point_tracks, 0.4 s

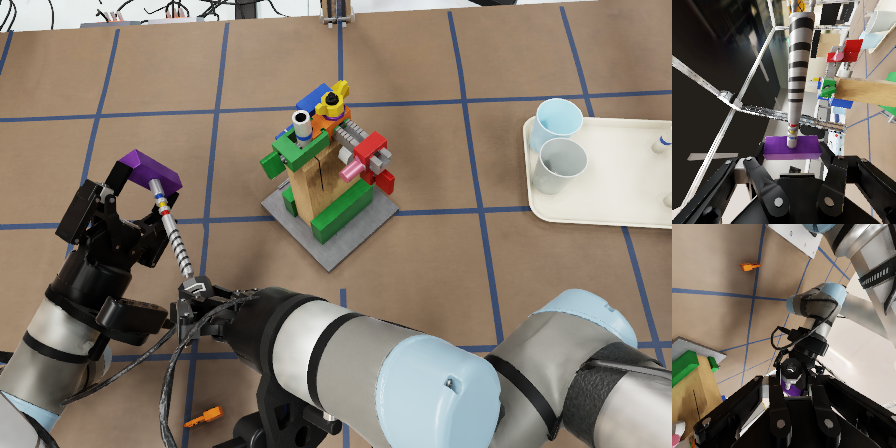R -142 80 529, -69 -11 71, -72 4 -69, 33. L -223 -56 604, 45 -89 11, 32 27 91, 81. Camera 809, -4 -41 -91
0: (269.4, 328.4, 0.443)
1: (223.5, 296.0, 0.547)
2: (178.1, 303.1, 0.510)
10: (101.2, 266.5, 0.590)
11: (176.3, 191.1, 0.649)
12: (121.3, 160.9, 0.558)

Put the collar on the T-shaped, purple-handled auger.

0: (265.5, 329.9, 0.447)
1: (207.4, 299.4, 0.540)
2: (190.3, 302.1, 0.526)
10: (101.1, 266.5, 0.590)
11: (166.5, 185.7, 0.631)
12: (133.6, 167.6, 0.576)
